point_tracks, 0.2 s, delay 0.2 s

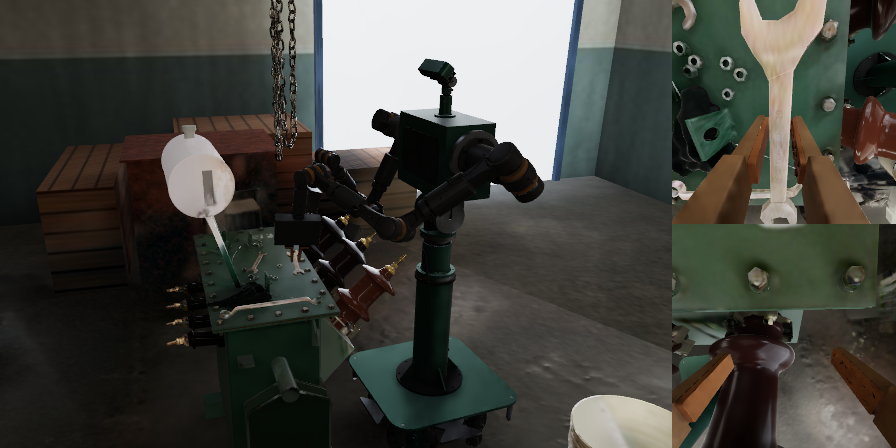R -133 -8 2340, -27 93 25, -31 -33 89, 72. L -129 108 1881, -10 87 49, 98 1 18, 14. Camera 838, 0 -94 -34
0: (310.2, 193.4, 2.310)
1: (305.4, 225.9, 2.299)
2: (299.5, 218.3, 2.381)
10: (298.0, 225.1, 1.823)
11: (300.8, 257.8, 1.884)
12: (290.0, 257.8, 1.878)

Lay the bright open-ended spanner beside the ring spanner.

0: (310.0, 193.1, 2.312)
1: (305.2, 225.5, 2.301)
2: (299.3, 218.0, 2.383)
10: (303.6, 225.5, 1.815)
11: (300.7, 258.9, 1.871)
12: (295.6, 260.1, 1.859)
